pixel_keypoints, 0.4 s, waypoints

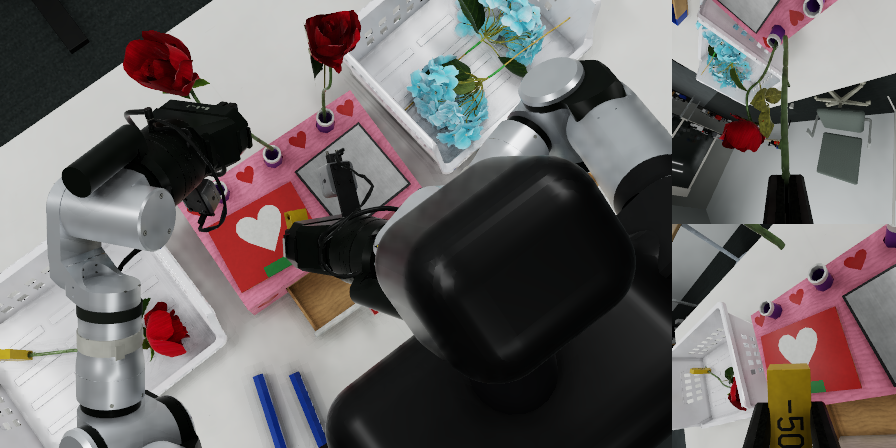R -45 17 1142, -57 -15 80, 82 -15 55, 28. L -140 -142 1032, 40 -52 76, -92 -17 36, 4. Camera 1354, 0 -19 -98

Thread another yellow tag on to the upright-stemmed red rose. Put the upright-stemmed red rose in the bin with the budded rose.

R520508476452477472463478461 L278472466341380449353383445
